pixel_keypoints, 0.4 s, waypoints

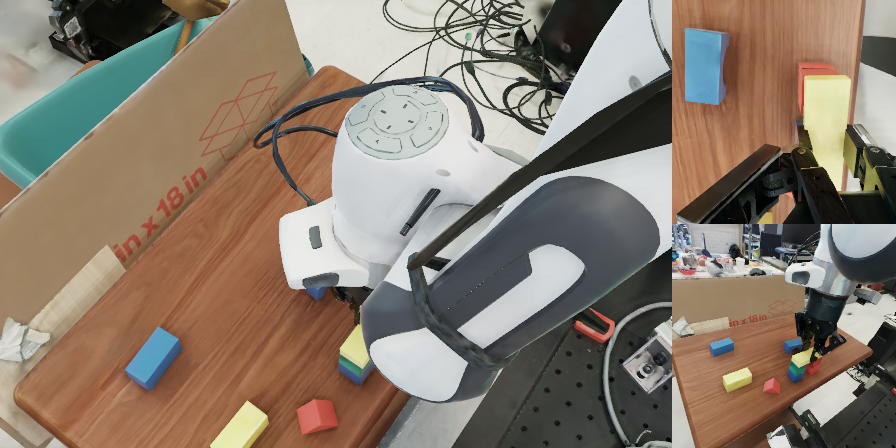R 41 105 821, 0 51 86, 81 50 -29, 29. Camera 836, 0 -51 -86

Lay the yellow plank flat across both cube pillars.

R545571502511621506568676498
